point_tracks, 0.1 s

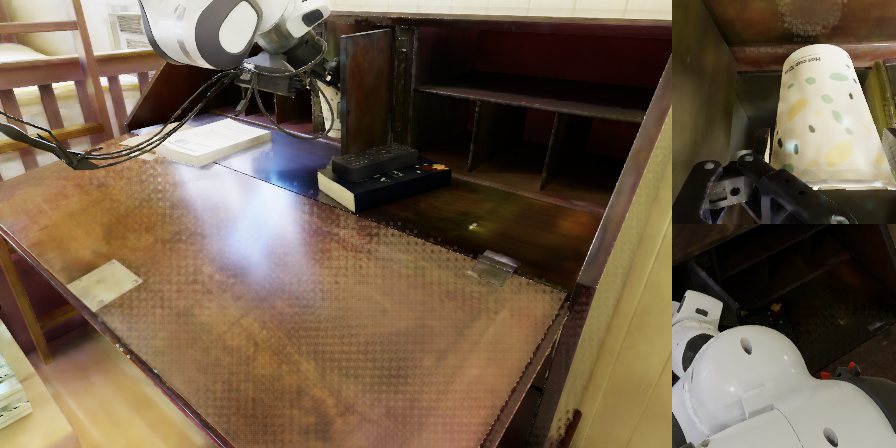R 2 -243 843, 50 38 78, -72 -32 62, 79. Camera 281, -1 -88 -47
0: (301.8, 53.9, 0.750)
1: (356.2, 100.5, 0.813)
2: (318.9, 93.3, 0.874)

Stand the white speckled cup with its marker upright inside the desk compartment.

0: (304.6, 53.6, 0.756)
1: (357.8, 100.8, 0.819)
2: (320.6, 93.6, 0.880)
